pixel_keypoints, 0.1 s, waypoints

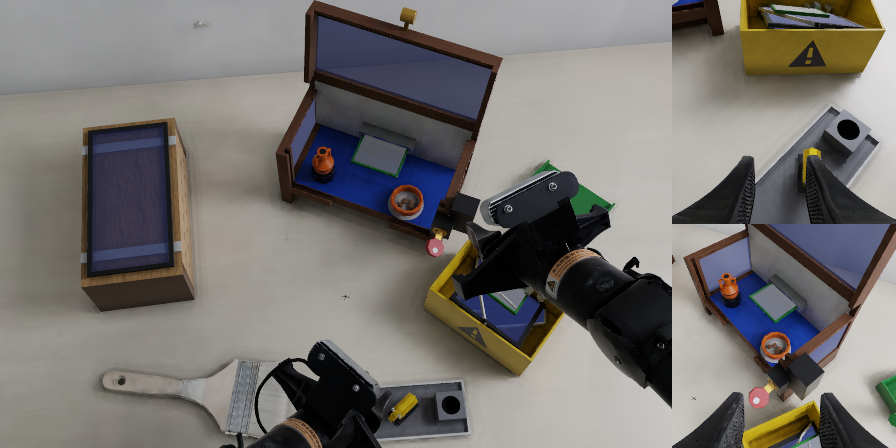R 165 0 788, -33 -36 87, 89 -42 17, 40. L 39 187 846, 55 -21 81, 73 59 -34, 28. Camera 950, 0 -45 -89

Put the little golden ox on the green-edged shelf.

R771623468667546465723510467 L503841535577798531544749531
